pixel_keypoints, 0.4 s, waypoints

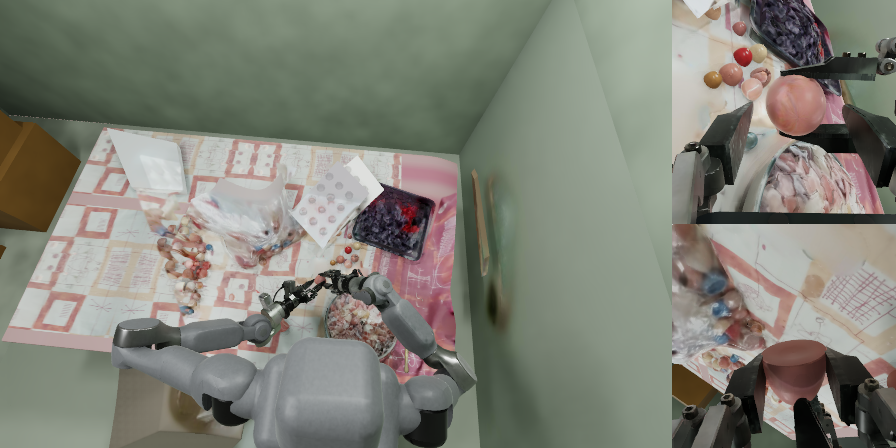R -57 218 1293, -65 1 76, 24 95 19, 40. L -69 225 1282, 67 -44 60, 67 -2 -75, 60. Camera 1435, 2 -41 -91

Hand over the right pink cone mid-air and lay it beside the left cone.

R506588500485579503486586497 L461610503487585515480583491
